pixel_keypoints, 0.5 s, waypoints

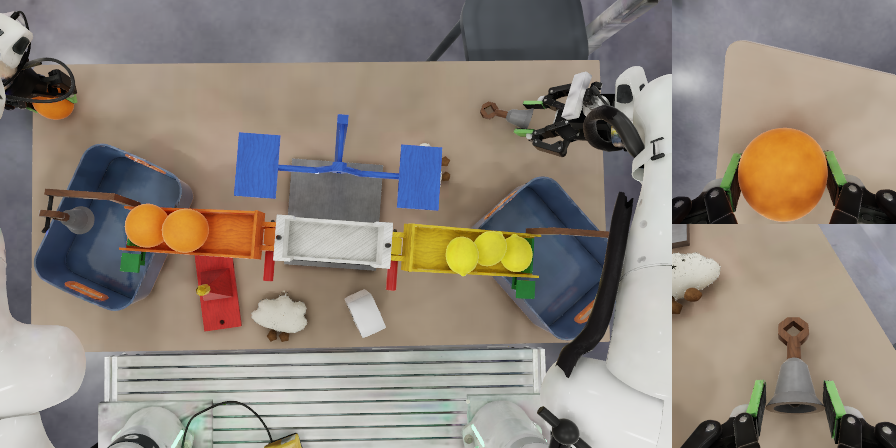R 381 -212 896, -68 -19 71, 30 -95 4, 49. L -570 -246 904, -2 4 100, 97 -25 3, 67. Camera 931, 2 -3 -100

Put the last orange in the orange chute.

R814379503743381504748360502 L180288500232316499210323501
